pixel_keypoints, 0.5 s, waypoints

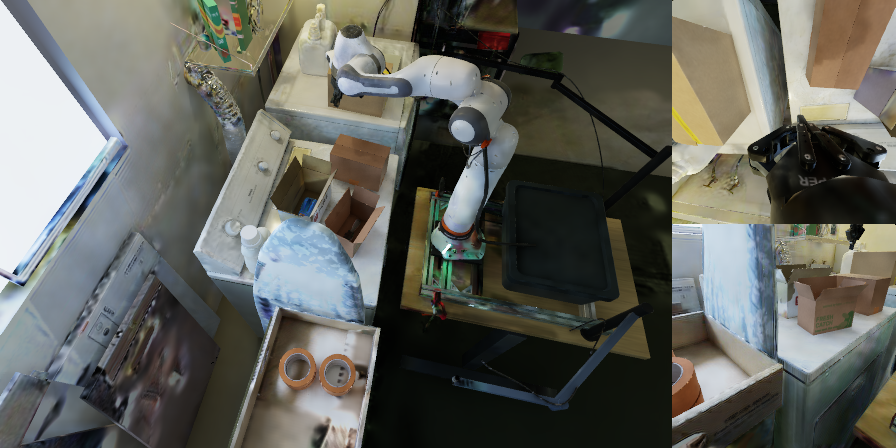R 2 -476 1430, -13 35 93, -35 86 -38, 0. Camera 1257, -1 -52 -85

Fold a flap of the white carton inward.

R483343456485378454483382452
